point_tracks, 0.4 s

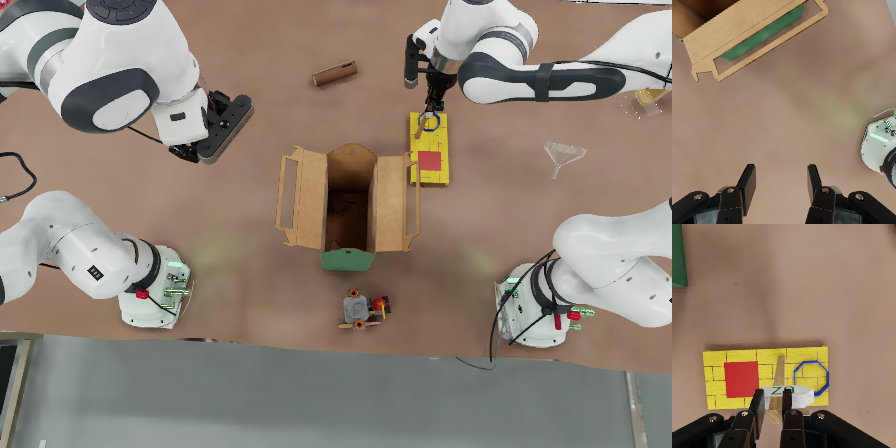R 246 -311 1025, 0 26 96, 6 -96 26, 20. L -237 -152 767, -1 26 97, -52 82 -23, 48. Camera 1114, 1 -26 -96
0: (442.6, 75.3, 0.909)
1: (430.5, 111.0, 1.020)
2: (430.4, 97.5, 1.030)
10: (193.1, 113.0, 0.651)
11: (203.5, 159.6, 0.759)
12: (224.4, 132.4, 0.774)

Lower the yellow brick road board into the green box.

0: (443.1, 75.0, 0.906)
1: (430.6, 107.6, 1.019)
2: (430.5, 100.8, 1.025)
10: (193.1, 113.1, 0.651)
11: (203.5, 159.8, 0.759)
12: (224.5, 132.4, 0.774)
